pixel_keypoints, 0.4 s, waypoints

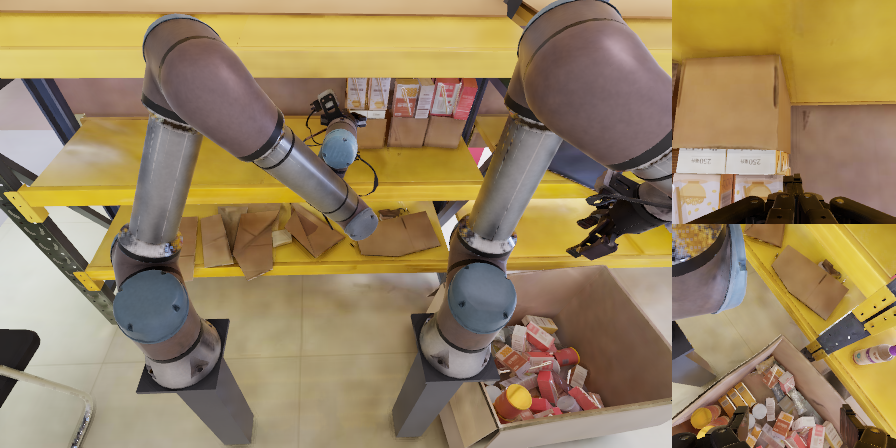R 515 32 742, -16 40 90, 57 -71 42, 75. L 24 -322 1013, 6 -54 84, -100 -6 3, 1. Camera 660, 2 -69 -73

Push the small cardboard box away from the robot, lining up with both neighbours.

R791486500733549498746496502 L505337531505318526509318526
